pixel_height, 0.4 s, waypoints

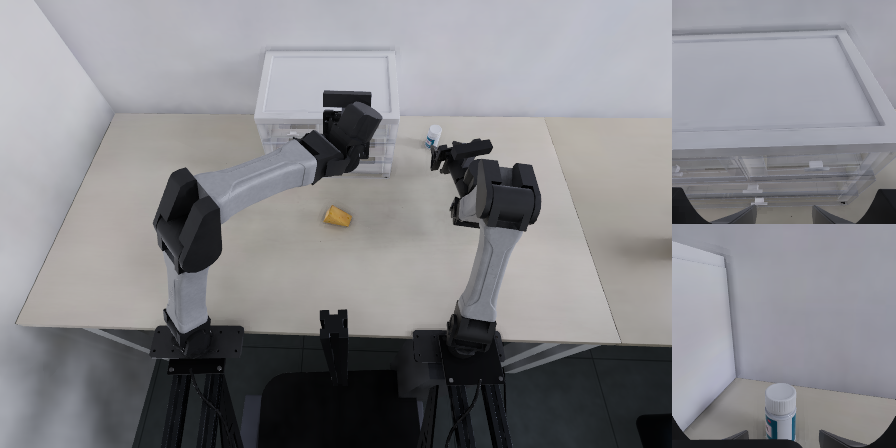R 285 815 696, -20 -6 98, 98 0 20, 62. L 10 662 582, 5 46 88, 100 1 -6, 48. Camera 876, -2 87 48, 100 2 0

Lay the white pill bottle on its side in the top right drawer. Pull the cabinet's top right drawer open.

R443150052498500501499 L357144201503497501499
